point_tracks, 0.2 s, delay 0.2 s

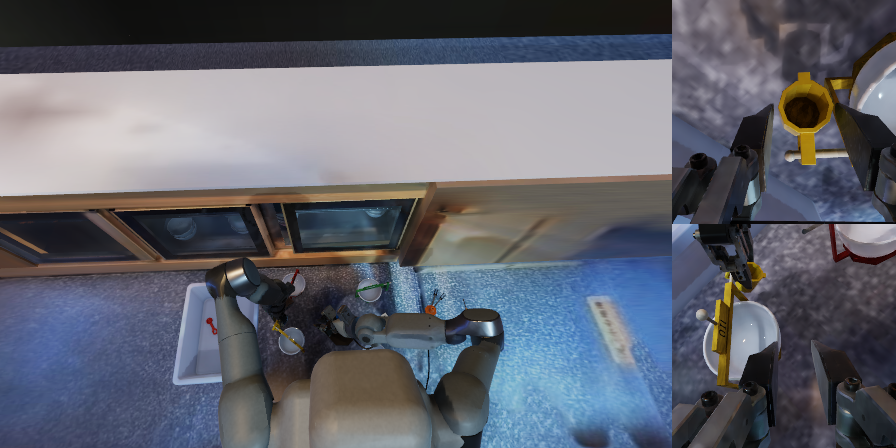R -77 402 1296, -64 17 75, 57 -56 61, 22. L -253 437 1400, -10 63 77, 79 52 -33, 38. Camera 1508, 1 -50 -87
0: (336.0, 325.0, 1.206)
1: (313.9, 326.8, 1.283)
2: (320.1, 319.0, 1.309)
10: (277.3, 311.9, 1.308)
11: (283.3, 327.7, 1.390)
12: (273.6, 319.4, 1.410)

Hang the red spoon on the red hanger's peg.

0: (336.0, 325.0, 1.206)
1: (313.8, 326.8, 1.283)
2: (320.1, 319.0, 1.309)
10: (275.7, 309.1, 1.260)
11: (281.5, 325.6, 1.342)
12: (272.0, 316.3, 1.363)
